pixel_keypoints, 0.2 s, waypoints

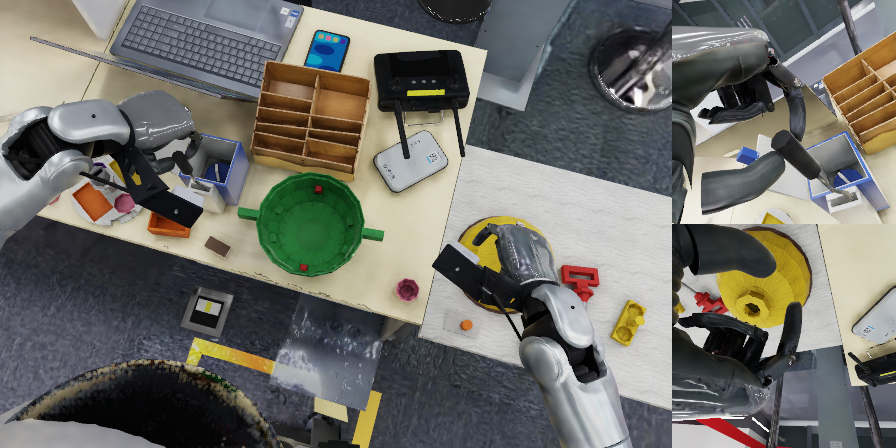R 222 51 844, -33 17 93, 8 -98 20, 30, tips 66 128 80, 21 158 113, 8 114 53, -11 115 52, -33 111 53. L -240 -100 824, 0 30 95, -86 48 -16, 17, tips 43 -115 89, 16 -135 113, -6 -101 57, -21 -103 55, -45 -99 55. Camera 1002, 0 -29 -96

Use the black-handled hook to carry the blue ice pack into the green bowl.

R691533500640573500641523501t500500500i500499500 L311330458332393466345384463
